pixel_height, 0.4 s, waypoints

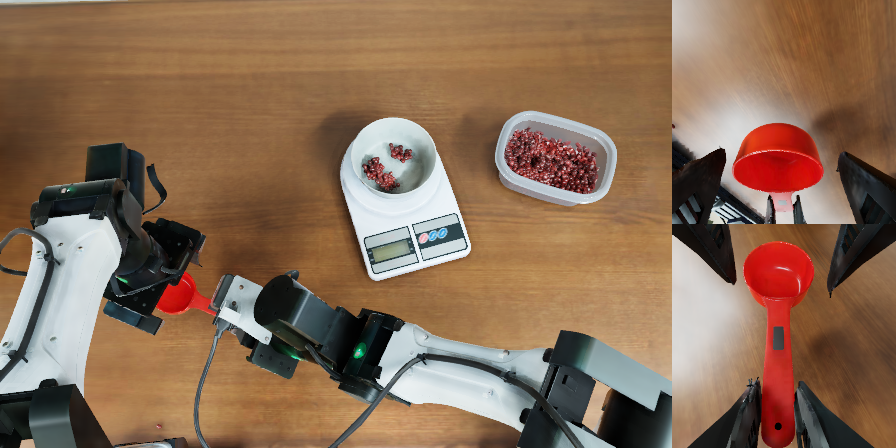R -131 825 164, -68 68 27, 35 -1 94, 21. L -223 806 203, 10 99 -6, 40 1 92, 87. Camera 904, -2 94 34, 100 2 0

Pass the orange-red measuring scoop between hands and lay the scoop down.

R245322077499502502496 L165273131508500501501
